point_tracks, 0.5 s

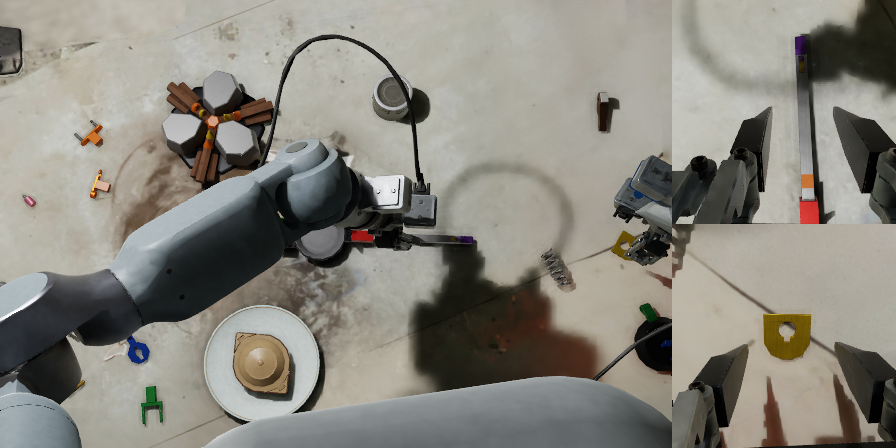R 455 22 1173, 0 20 98, 52 -84 17, 59. L 125 5 1144, 53 17 83, -6 99 -16, 40. Camera 1204, 0 -20 -98
0: (670.7, 222.1, 1.055)
1: (625.3, 260.5, 1.166)
2: (648.8, 216.3, 1.179)
10: (381.8, 212.5, 1.043)
11: (419.8, 247.2, 1.139)
12: (421.6, 207.2, 1.148)

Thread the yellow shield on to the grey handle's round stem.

0: (670.6, 222.3, 1.055)
1: (625.1, 260.9, 1.166)
2: (648.9, 216.2, 1.179)
10: (371.0, 204.9, 1.050)
11: (394.2, 230.0, 1.162)
12: (407.3, 191.7, 1.156)
